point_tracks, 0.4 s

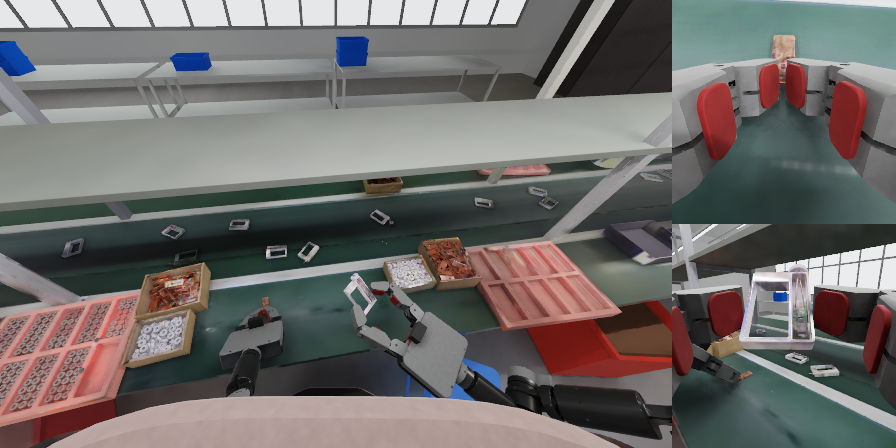R 66 187 589, -78 -55 29, 60 -56 57, 33. L -253 312 798, -19 -1 98, 97 -14 19, 16. Base. Camera 813, 1 -68 -73
0: (401.1, 327.0, 0.554)
1: (355.7, 303.3, 0.574)
2: (366.6, 288.3, 0.604)
10: (260.0, 327.8, 0.680)
11: (269.8, 311.1, 0.801)
12: (259.4, 313.4, 0.794)
base: (0.000, 0.000, 0.000)

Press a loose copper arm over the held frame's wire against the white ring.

0: (401.1, 327.1, 0.554)
1: (356.7, 302.0, 0.577)
2: (365.8, 289.6, 0.601)
10: (260.2, 326.0, 0.683)
11: (270.0, 309.7, 0.804)
12: (259.6, 312.0, 0.797)
